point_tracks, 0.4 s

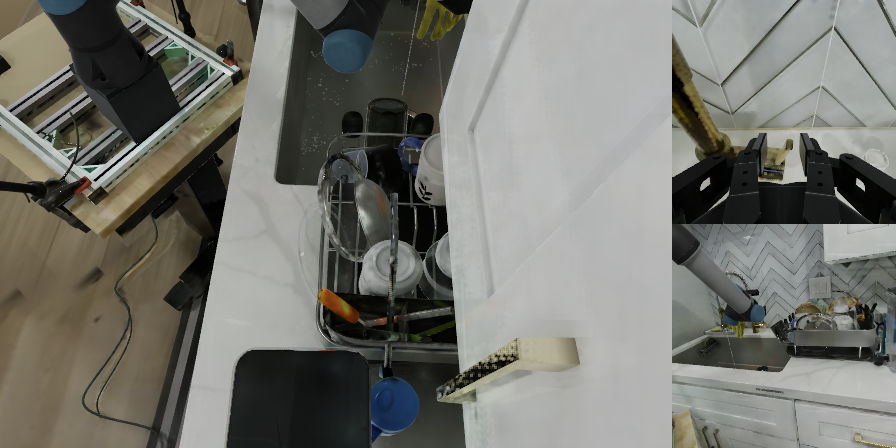R 322 -368 825, 82 30 49, -6 89 -45, 30. Camera 951, -1 -46 -89
0: (464.6, -8.5, 0.767)
1: (506.7, 18.1, 0.836)
2: (510.0, 36.5, 0.813)

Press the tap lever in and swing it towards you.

0: (457.6, -7.0, 0.771)
1: (501.0, 24.7, 0.834)
2: (502.2, 32.2, 0.824)
